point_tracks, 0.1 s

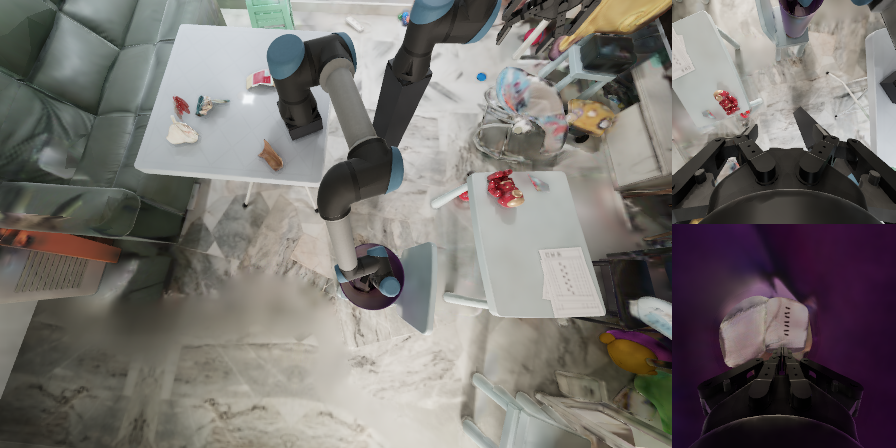R 189 261 1053, -7 7 100, 42 -90 9, 3. L 431 -421 470, 0 24 97, -94 -32 8, 85. Camera 1483, -1 -22 -98
0: (378.2, 278.2, 0.933)
1: (370.9, 275.6, 1.052)
2: (372.7, 271.6, 1.054)
10: (580.0, -30.6, 0.353)
11: (497.0, 39.3, 0.474)
12: (542.4, 50.4, 0.466)

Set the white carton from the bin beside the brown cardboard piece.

0: (379.7, 277.3, 0.938)
1: (370.6, 279.2, 1.053)
2: (375.1, 267.7, 1.061)
10: (579.9, -30.6, 0.354)
11: (497.0, 39.3, 0.474)
12: (542.4, 50.4, 0.466)
